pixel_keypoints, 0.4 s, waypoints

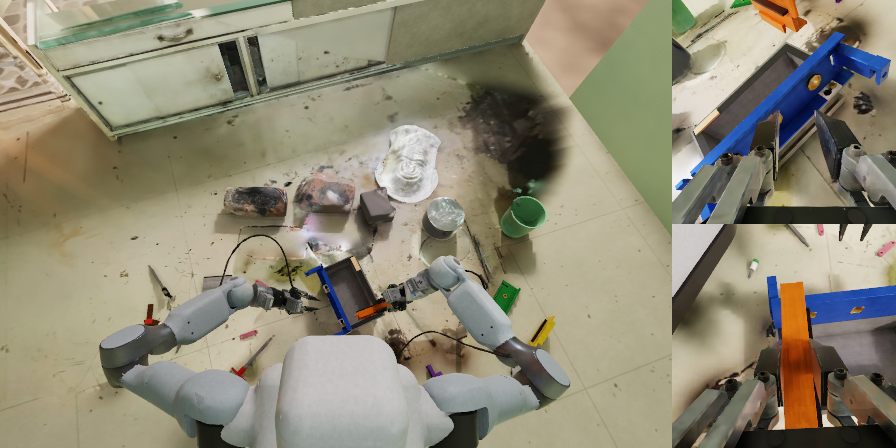R 132 291 1271, -66 50 56, -35 -87 35, 20. L -64 285 1313, 83 23 51, -25 97 -4, 28. Camera 1509, 2 -41 -91

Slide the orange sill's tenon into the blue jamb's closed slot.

R559612523536640520532630516 L452613500479632500484608501
